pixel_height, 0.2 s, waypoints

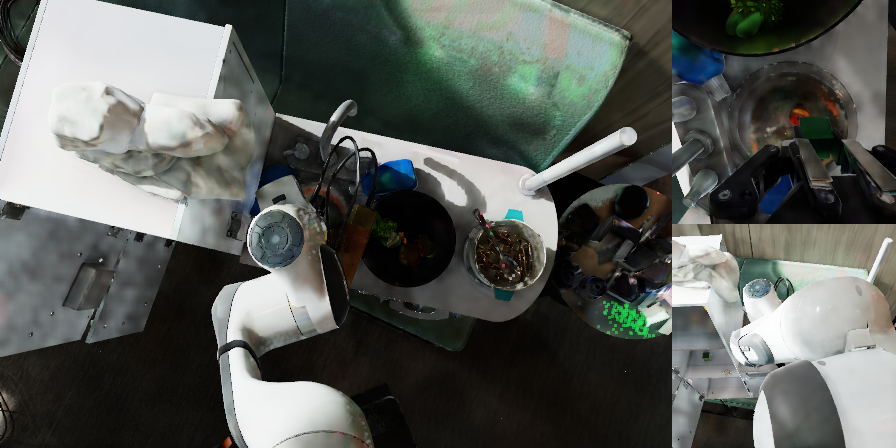R -41 982 154, 8 98 18, -37 20 -91, 30. Camera 1051, 0 99 17, 100 0 0

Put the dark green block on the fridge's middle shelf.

R313233073501501500470
